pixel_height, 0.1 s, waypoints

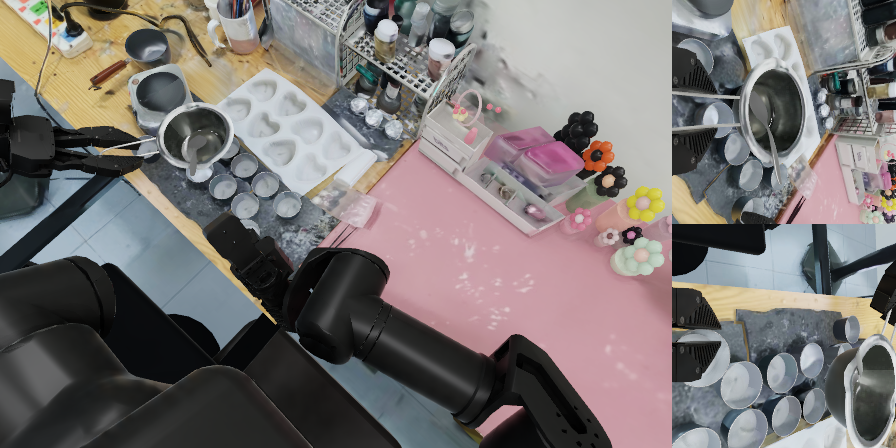R -184 731 230, -48 71 52, 73 0 68, 11. L -359 648 368, 77 58 26, 31 0 -95, 30. Camera 778, 0 94 34, 100 0 0

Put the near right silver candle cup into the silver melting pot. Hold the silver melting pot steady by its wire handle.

R234238067501501500489 L134153130500500500470
